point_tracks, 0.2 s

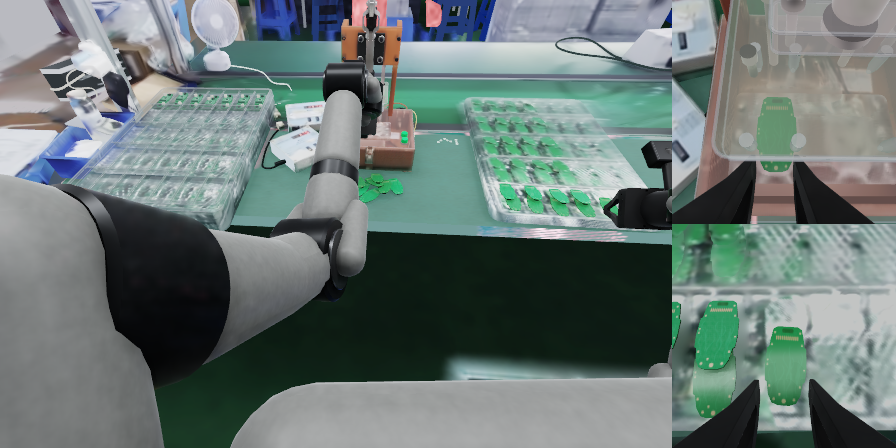R 532 -26 626, 11 -2 99, 99 5 -11, 31. L 39 -211 737, 11 -2 99, 99 6 -10, 23. Base. Camera 483, -3 -69 -72
0: (676.2, 208.3, 0.506)
1: (603.6, 209.6, 0.628)
2: (632.7, 210.7, 0.623)
10: (349.9, 111.8, 0.617)
11: (363.2, 129.1, 0.734)
12: (343.6, 128.5, 0.739)
base: (0.000, 0.000, 0.000)

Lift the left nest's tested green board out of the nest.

0: (677.1, 205.9, 0.504)
1: (604.0, 207.4, 0.626)
2: (633.5, 208.6, 0.621)
10: (350.3, 113.2, 0.623)
11: (363.5, 130.1, 0.740)
12: (343.9, 129.5, 0.745)
